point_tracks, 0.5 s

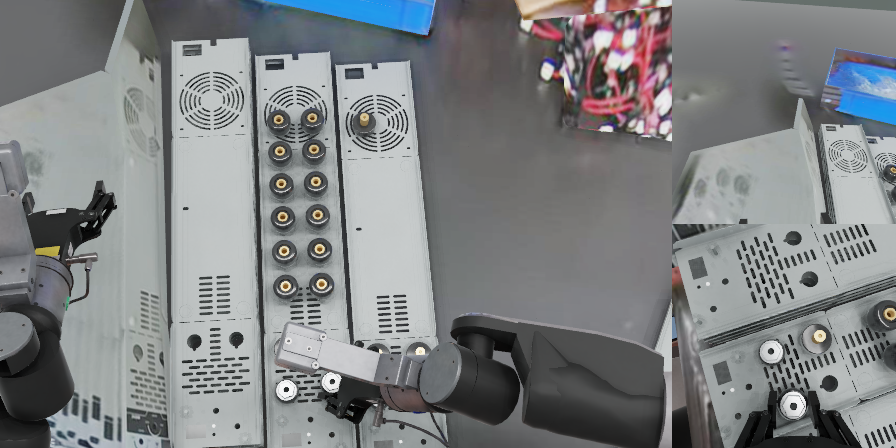R -4 186 1043, -48 16 86, 28 -90 32, 28. L -294 -28 956, -10 -56 82, 99 -13 3, 70. Camera 1097, 0 -33 -94
0: (387.0, 381.8, 0.939)
1: (327.0, 402.0, 1.035)
2: (338.8, 362.5, 1.050)
10: (44.5, 264.4, 0.857)
11: (105.7, 192.7, 0.957)
12: (21.9, 203.2, 0.954)

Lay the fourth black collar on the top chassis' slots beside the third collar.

0: (384.8, 385.2, 0.950)
1: (324.0, 410.9, 1.043)
2: (339.3, 359.6, 1.064)
10: (44.6, 264.5, 0.857)
11: (105.9, 192.8, 0.957)
12: (22.1, 203.3, 0.954)
